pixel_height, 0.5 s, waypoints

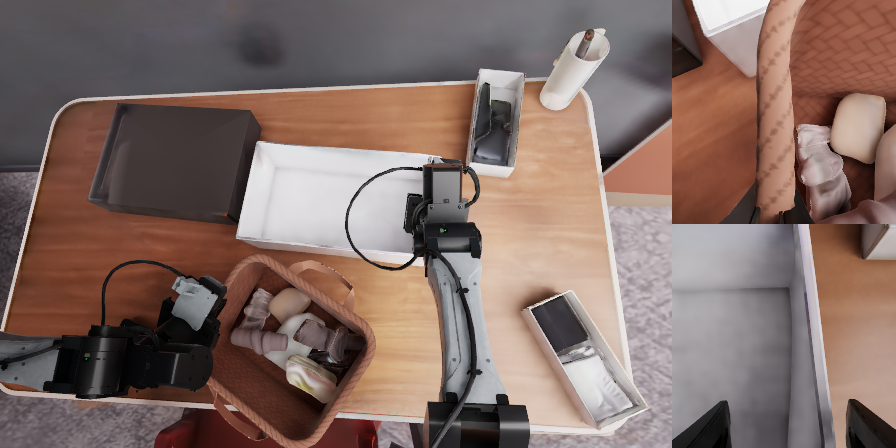R 83 762 244, 2 87 49, 99 5 -14, 58. L -307 706 64, 26 79 56, 85 9 -52, 8. Camera 868, -13 95 27, 99 13 0

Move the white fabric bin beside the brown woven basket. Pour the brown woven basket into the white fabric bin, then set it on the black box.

R403223168492466497501 L218303162500500500492
